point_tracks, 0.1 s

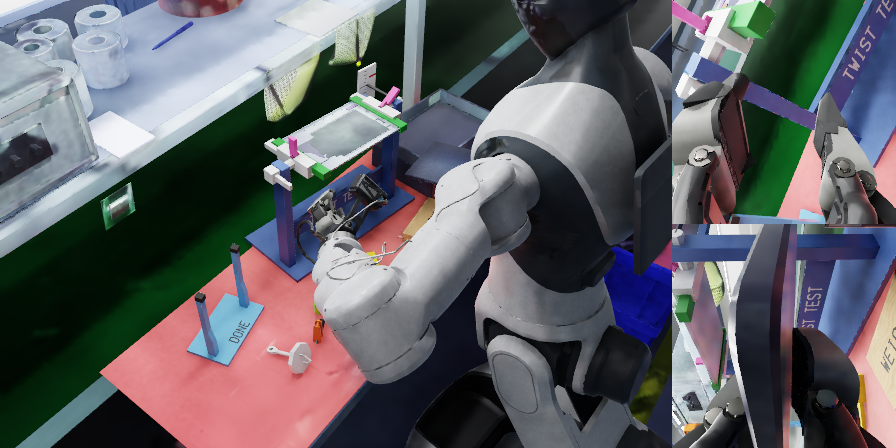R 367 -117 1512, -82 -31 48, 11 74 67, 9. L -11 -35 1260, -12 -53 84, 70 56 45, 36. Camera 1140, 0 -72 -69
0: (537.7, 189.6, 1.455)
1: (489.4, 170.4, 1.503)
2: (488.8, 179.9, 1.522)
10: (337.5, 239.4, 1.160)
11: (340.1, 214.1, 1.273)
12: (320.5, 198.2, 1.248)

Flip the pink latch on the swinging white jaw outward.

0: (537.3, 188.4, 1.463)
1: (490.1, 169.6, 1.517)
2: (489.7, 176.1, 1.530)
10: (334.0, 234.4, 1.157)
11: (335.9, 209.4, 1.270)
12: (315.8, 194.1, 1.245)
